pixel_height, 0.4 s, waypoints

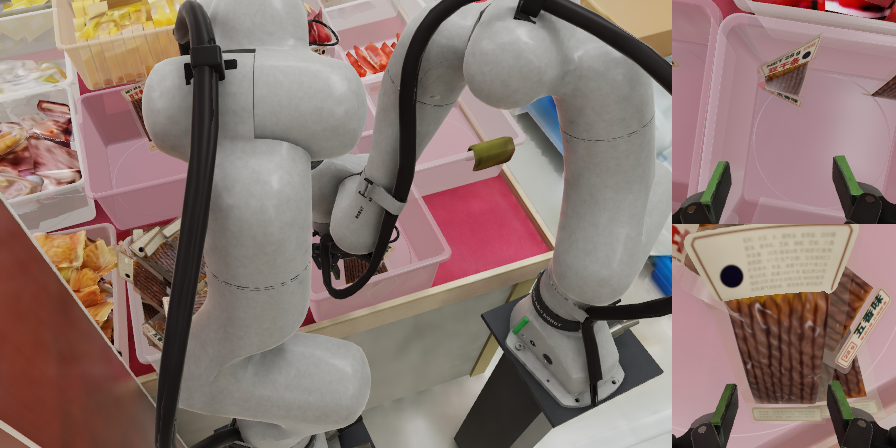R 46 1085 646, 26 96 -9, 97 -26 1, 74. L -146 833 951, -20 95 25, 86 5 51, 83. Camera 1113, 0 82 58, 100 0 0

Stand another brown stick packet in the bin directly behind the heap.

R356273020501499500499 L264082280500499501501
